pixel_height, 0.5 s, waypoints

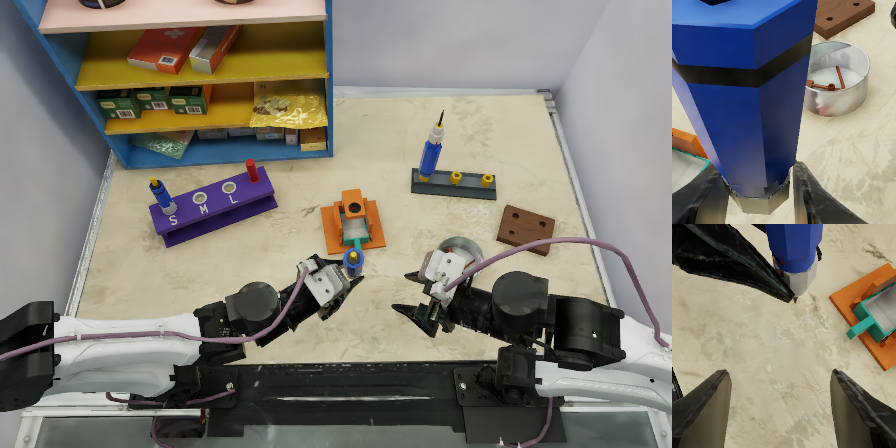R 108 699 268, -84 31 45, 41 -18 89, 47. L 29 738 320, 81 3 58, 57 16 -81, 29. Camera 949, 0 87 49, 100 0 0

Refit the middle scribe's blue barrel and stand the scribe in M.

R406288262501501503501 L300255187490466503471
